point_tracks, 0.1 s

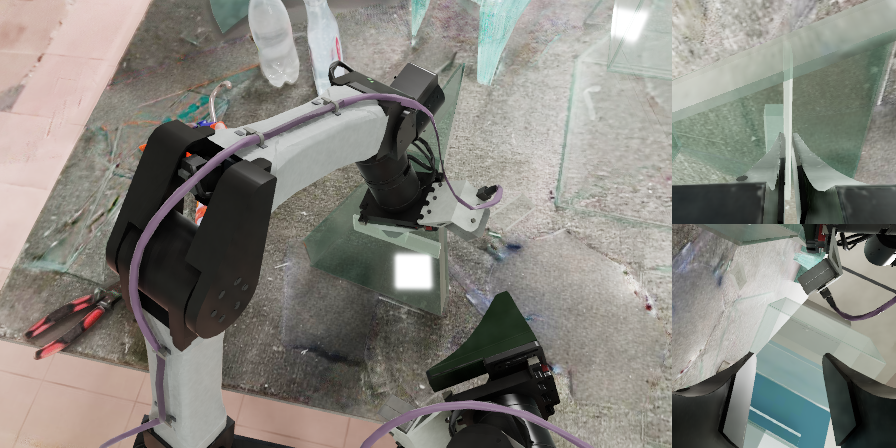R 171 101 538, -12 -60 79, -39 -70 -60, 56. L 84 8 743, 39 56 73, -40 82 -41, 5. Camera 709, -10 -47 -88
0: (558.7, 432.0, 0.444)
1: (513.0, 344.8, 0.561)
2: (497.9, 300.6, 0.516)
10: (366.1, 176.2, 0.655)
11: (393.0, 237.1, 0.738)
12: (399.4, 222.4, 0.748)

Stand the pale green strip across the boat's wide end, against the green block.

0: (559.5, 433.2, 0.447)
1: (516.6, 346.7, 0.564)
2: (500.1, 302.7, 0.520)
10: (366.2, 174.0, 0.660)
11: (394.9, 231.8, 0.745)
12: (399.8, 219.9, 0.753)
